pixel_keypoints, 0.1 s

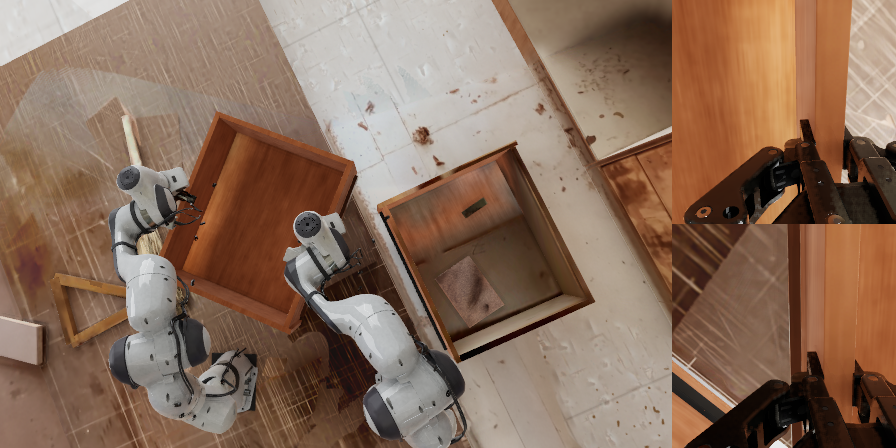R -52 61 1339, 5 17 98, -92 -37 11, 20. L -515 -93 1399, 9 8 99, -93 -35 12, 20. Camera 1500, -9 -7 -99

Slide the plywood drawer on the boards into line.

R482508502488517503483515501 L334462498348467498353469500
